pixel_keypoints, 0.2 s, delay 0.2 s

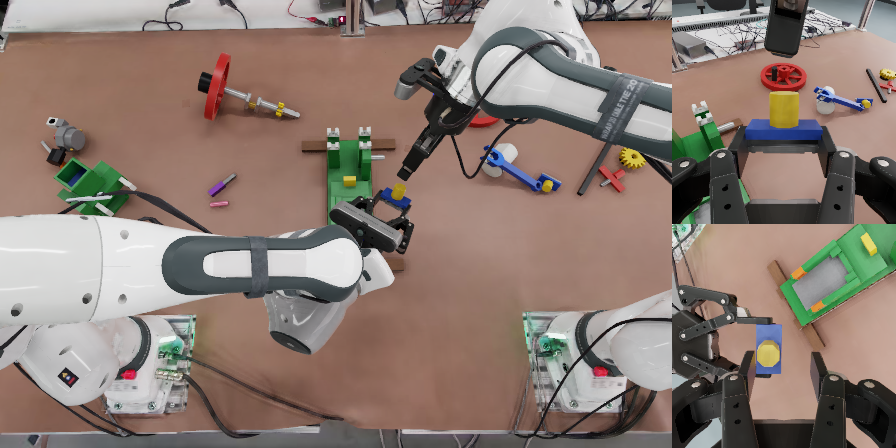R 140 -105 761, -35 59 73, 49 -55 68, 46. L 114 -41 800, 52 -61 60, 84 48 -24, 56. Camera 1042, -3 -33 -94

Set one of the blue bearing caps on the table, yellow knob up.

R608343500568429503580406498 L534514495570463501554450488
